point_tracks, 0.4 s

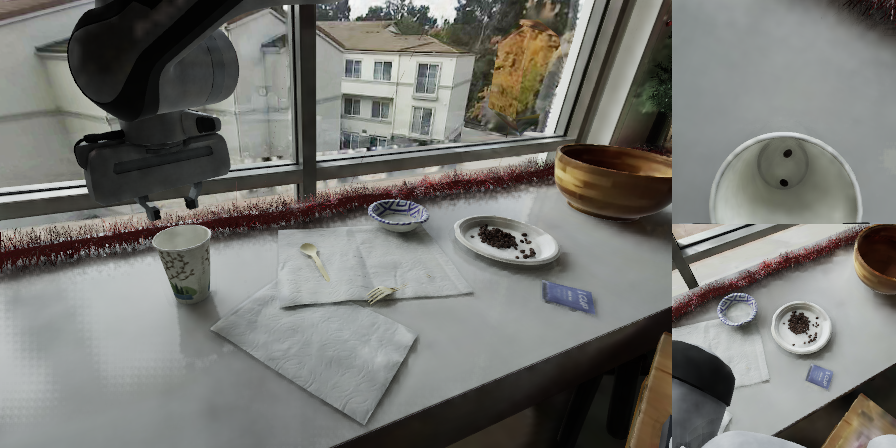R -258 -26 554, -2 89 45, 69 -32 65, 46. Camera 405, 2 -89 -46
0: (156.9, 130.6, 0.500)
1: (151.4, 213.6, 0.532)
2: (193.1, 201.5, 0.576)

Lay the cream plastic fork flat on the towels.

0: (196.8, 134.1, 0.503)
1: (195.0, 215.2, 0.540)
2: (222.4, 204.8, 0.576)
